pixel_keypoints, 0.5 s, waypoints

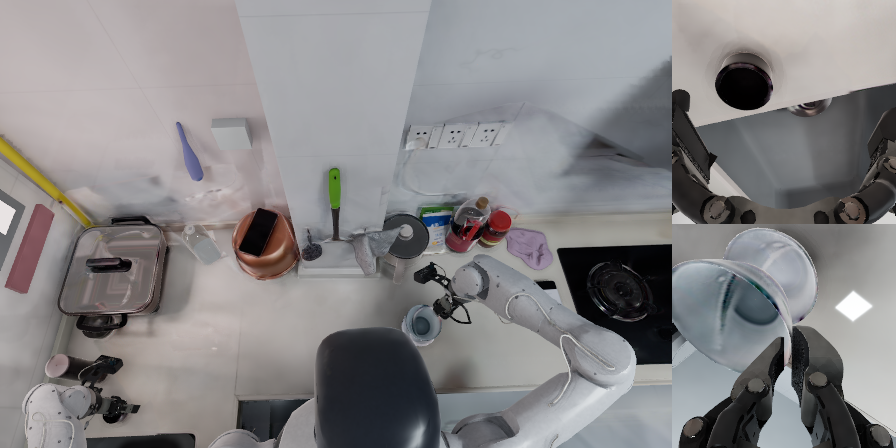R 311 273 1159, -23 58 78, 80 -34 49, 5. L -629 520 1091, 8 43 90, 98 12 -15, 120. Camera 1307, -1 -46 -89

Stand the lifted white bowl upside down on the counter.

R596615491563642466566642465 L293748484351747452318728505
